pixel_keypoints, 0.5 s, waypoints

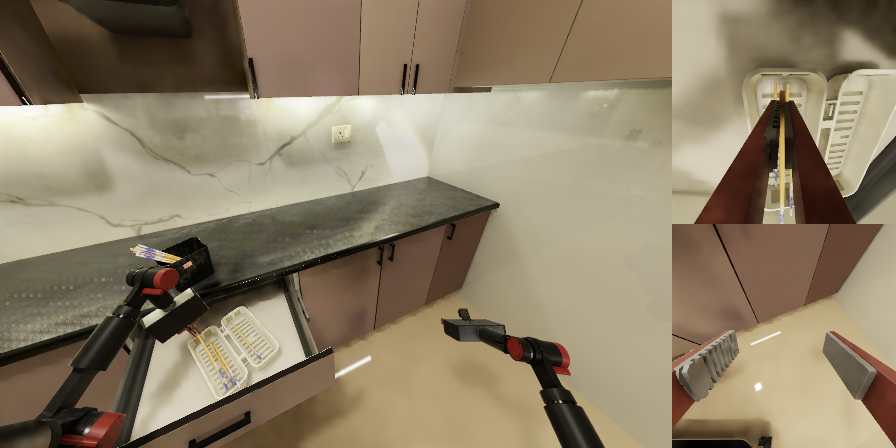R 427 352 785, 3 22 97, 100 -1 -3, 70. L -470 362 730, 8 78 62, 66 -51 55, 3. Base. Camera 580, -2 -86 -51

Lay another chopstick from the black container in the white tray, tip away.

R637658500605645500630645500 L345639515365664510361668517 B500500500
